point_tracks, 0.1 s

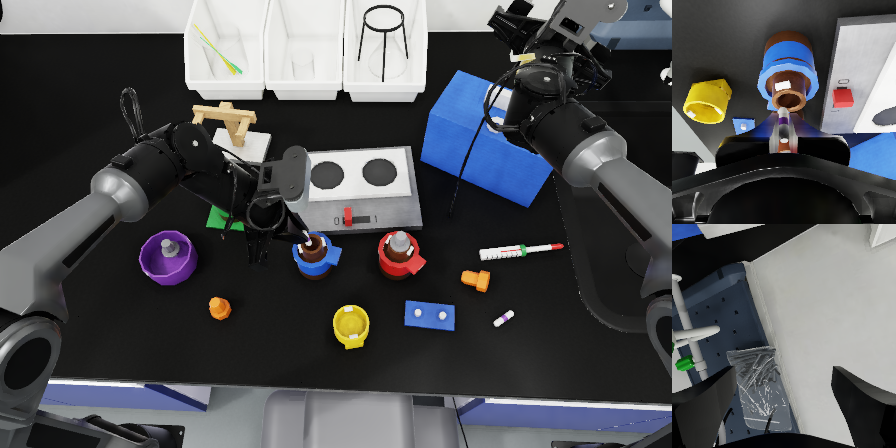R 293 -267 609, 39 -67 63, -86 -51 -1, 86. L -55 14 657, 56 42 72, 4 -87 49, 8. Camera 697, -4 -48 -87
0: (545.8, 65.7, 0.533)
1: (587.6, 45.8, 0.610)
2: (520.2, 5.8, 0.609)
10: (239.3, 194.6, 0.571)
11: (298.7, 224.9, 0.664)
12: (297.1, 242.2, 0.650)

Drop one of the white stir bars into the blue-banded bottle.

0: (545.6, 65.8, 0.533)
1: (587.5, 45.9, 0.610)
2: (520.0, 6.0, 0.609)
10: (240.2, 193.8, 0.574)
11: (300.0, 225.1, 0.665)
12: (299.2, 237.3, 0.655)
